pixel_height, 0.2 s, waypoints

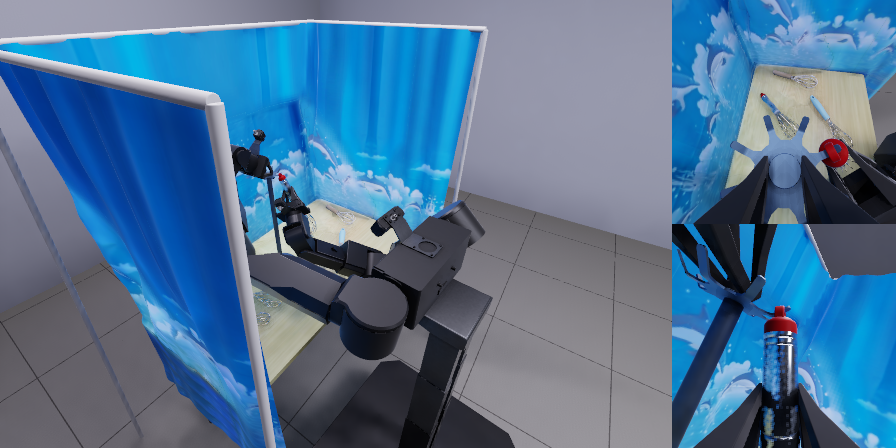R -160 535 980, -22 -50 84, 92 -40 1, 25. L -228 466 990, 38 62 69, 87 0 -49, 25. Base. Camera 871, 0 56 83, 100 0 0

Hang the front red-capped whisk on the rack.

R287192331501500503476 L266171404500498500494 B500500501
